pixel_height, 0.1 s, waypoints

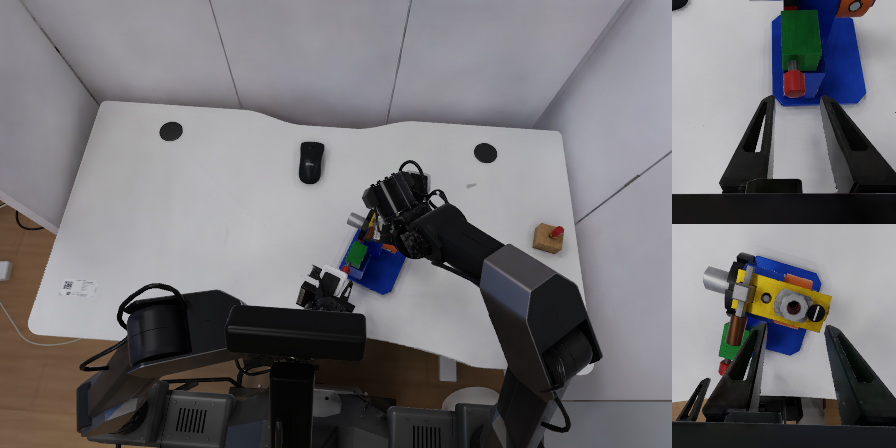R 131 760 296, 5 91 42, 98 3 -19, 43. L 18 839 217, 38 55 74, 89 -1 -45, 33. Camera 947, 1 93 38, 100 -1 0

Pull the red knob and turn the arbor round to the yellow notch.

R407232189502483505501 L340281109500500499501
